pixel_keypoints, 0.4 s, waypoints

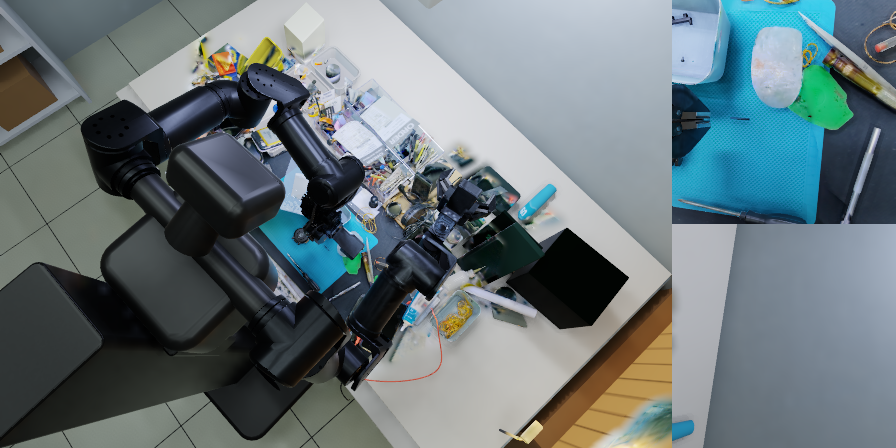R 342 -106 1067, 58 -65 49, 80 57 -18, 107. L -41 36 1210, -3 32 95, -68 69 -26, 2. Camera 1234, 0 -29 -96

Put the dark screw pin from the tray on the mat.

L486522504485543505488538503
